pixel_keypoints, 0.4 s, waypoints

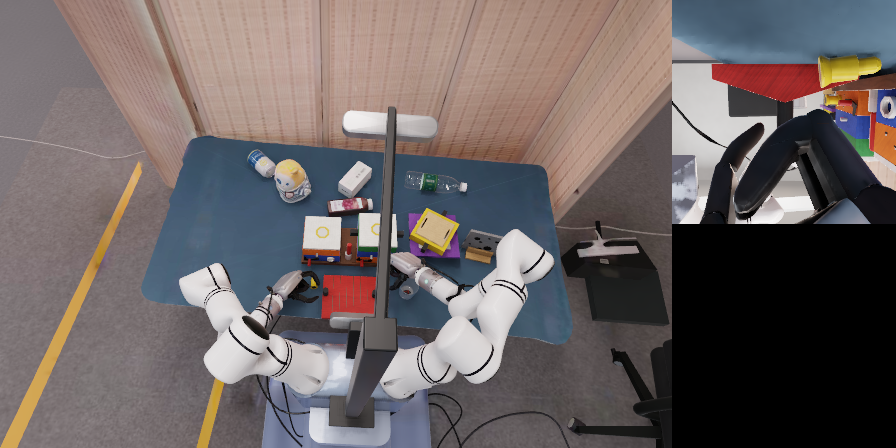R 147 174 1276, -71 57 41, -34 -79 51, 38, tips -18 89 126, -33 121 148, -32 73 91, -46 74 76, -62 80 65. L -60 209 1303, 96 18 21, 6 -87 49, 37, tips 18 88 121, 41 121 148, 35 74 84, 48 75 70, 64 78 60. Camera 1301, 1 -49 -87

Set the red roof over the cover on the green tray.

R571564510549610515539583514t500500500i500500500m500500500 L445590501483584503481614499t500500500i500500500l500500500
